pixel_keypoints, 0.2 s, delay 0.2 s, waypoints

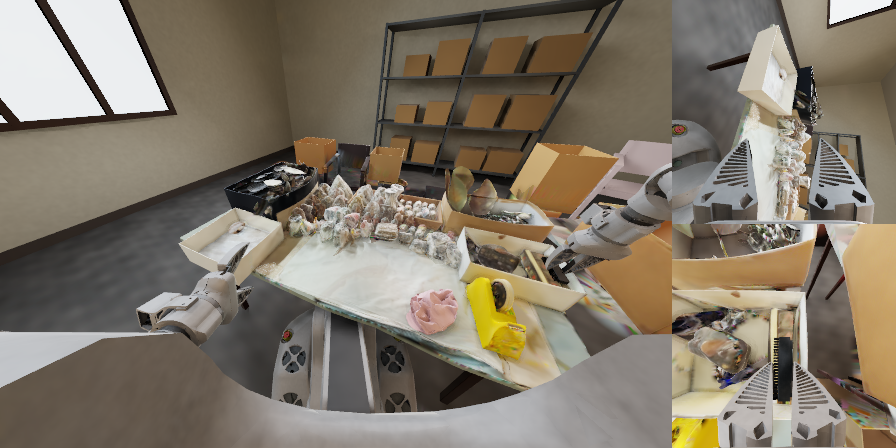R 722 141 612, 11 66 74, 91 23 -34, 33. L -240 116 505, -1 -23 97, 2 -97 -23, 119. Base. Camera 587, -1 -81 -58

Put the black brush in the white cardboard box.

R751535509710563505727569510 L385603500409530502414597498 B500500500
